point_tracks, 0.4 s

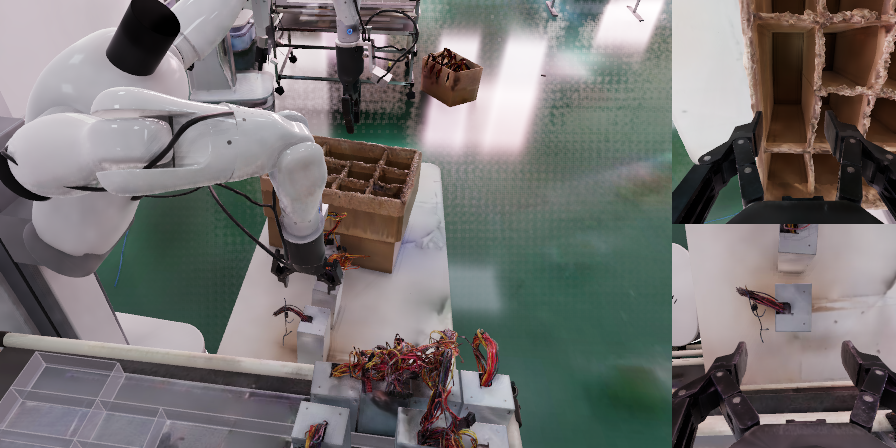R -57 131 981, 0 54 84, 98 15 -10, 84. L 50 -288 1389, 7 77 64, -30 62 -72, 56. Camera 1029, 0 -77 -64
0: (305.2, 259.5, 0.880)
1: (284.0, 283.2, 0.986)
2: (333.3, 291.7, 0.976)
10: (351.0, 86.1, 1.313)
11: (349.5, 131.6, 1.362)
12: (356.5, 119.2, 1.416)

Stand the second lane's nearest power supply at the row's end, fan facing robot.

done
